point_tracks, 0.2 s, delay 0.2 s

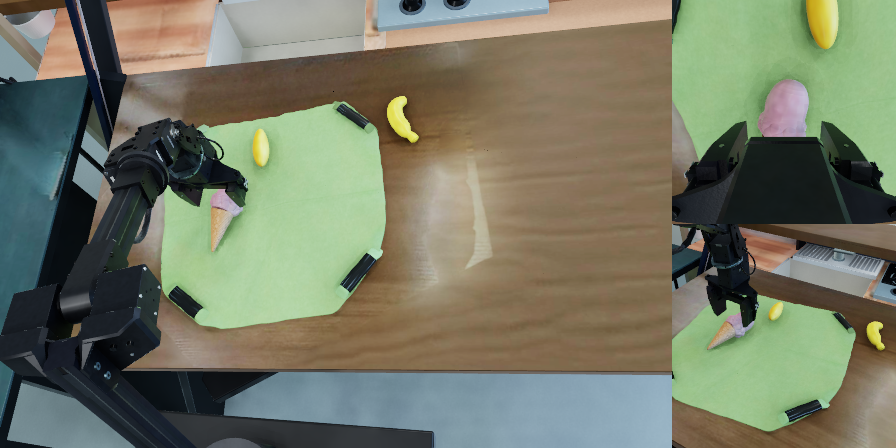R -149 -37 802, 22 38 90, 97 3 -25, 56. Camera 715, -21 -41 -89
0: (175.4, 148.0, 0.694)
1: (190.4, 194.2, 0.811)
2: (245.9, 195.1, 0.792)

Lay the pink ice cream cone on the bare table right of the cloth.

0: (186.2, 162.3, 0.720)
1: (201.3, 206.2, 0.836)
2: (250.9, 207.2, 0.818)
